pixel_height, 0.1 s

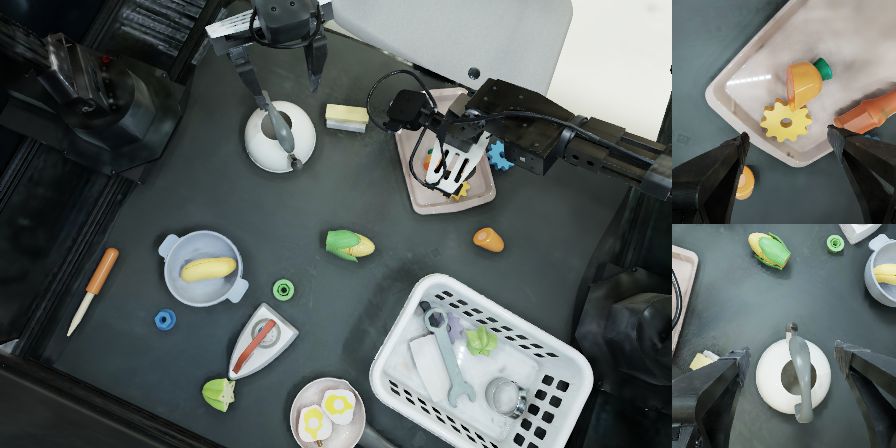R -60 556 283, 19 76 -62, -92 -9 -39, 61. L 192 692 220, 5 100 -2, 47 0 88, 60. Camera 756, 1 98 18, 100 -1 0

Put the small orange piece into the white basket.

R289094200500500500500 L450180022499500498501
